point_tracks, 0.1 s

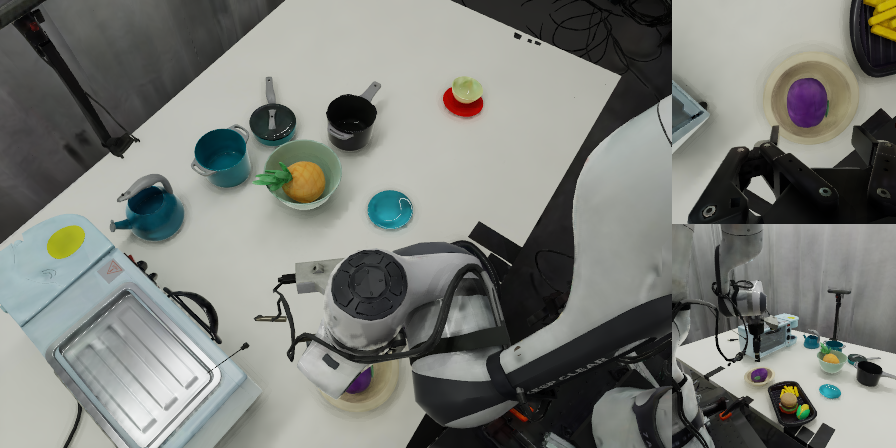R 27 212 721, -2 46 89, 99 -10 7, 76. Camera 890, 0 -45 -89
0: (357.5, 338.9, 0.614)
1: (323.3, 359.4, 0.718)
2: (382.2, 352.5, 0.725)

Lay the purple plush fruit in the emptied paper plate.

0: (361.3, 338.5, 0.613)
1: (328.1, 359.4, 0.717)
2: (386.9, 351.7, 0.723)
